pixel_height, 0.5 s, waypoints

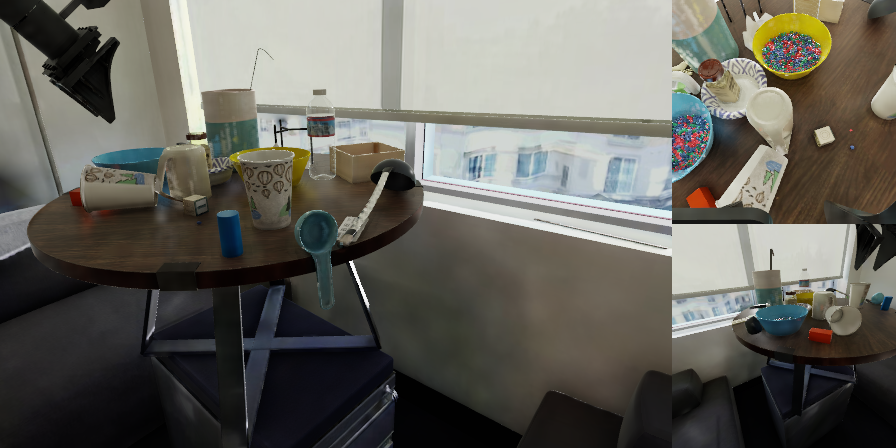R -382 58 663, 45 75 48, 67 7 -74, 74. Camera 240, -1 37 93, 100 3 0

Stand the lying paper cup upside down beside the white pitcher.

R119159095484543522500
